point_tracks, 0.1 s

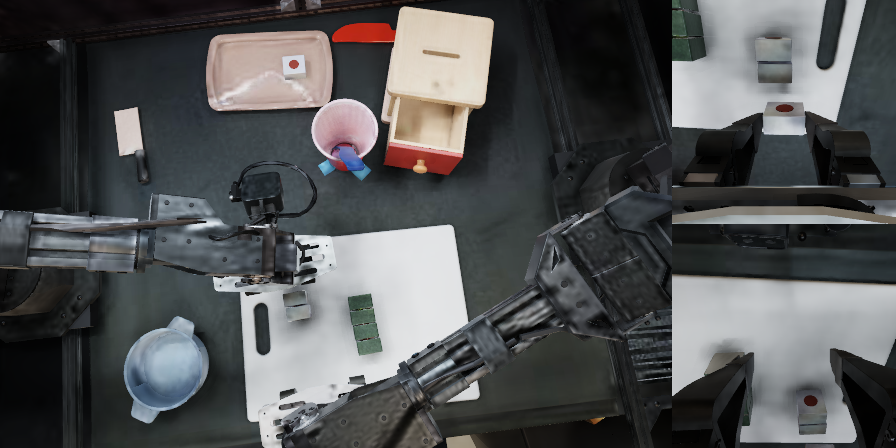R -12 237 596, 3 19 98, -98 18 -1, 60. L -78 73 629, -1 19 98, -98 18 -5, 39. Camera 714, -1 -19 -98
0: (322.2, 416.2, 0.479)
1: (355.6, 389.5, 0.597)
2: (298.7, 400.2, 0.596)
10: (271.2, 265.6, 0.511)
11: (262.3, 277.4, 0.627)
12: (302.2, 270.0, 0.630)

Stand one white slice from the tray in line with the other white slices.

0: (322.4, 416.0, 0.479)
1: (356.1, 389.4, 0.597)
2: (298.5, 400.2, 0.596)
10: (274.4, 269.7, 0.502)
11: (281.4, 278.5, 0.620)
12: (295.1, 276.1, 0.620)
